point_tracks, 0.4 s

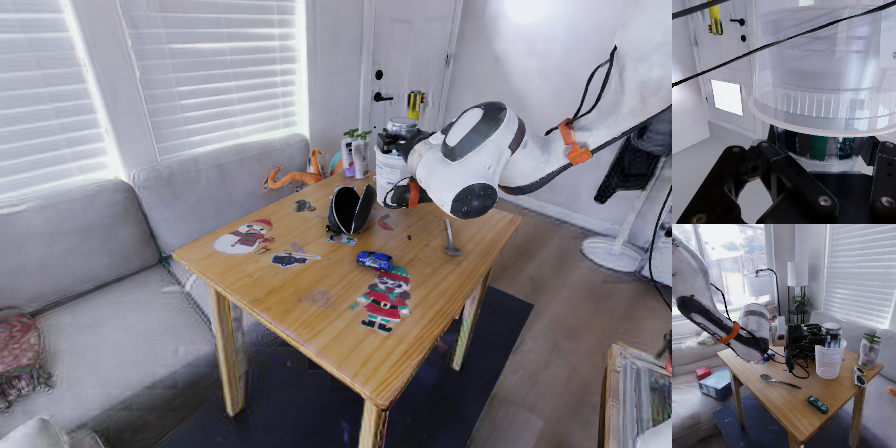R 149 -212 816, -17 -52 84, -99 7 -15, 73. Camera 410, 1 -86 -51
0: (419.5, 150.5, 0.715)
1: (419.6, 131.8, 0.823)
2: (381.1, 133.1, 0.808)

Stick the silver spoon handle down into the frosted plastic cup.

0: (421.0, 149.0, 0.714)
1: (424.0, 130.2, 0.822)
2: (379.1, 132.0, 0.806)
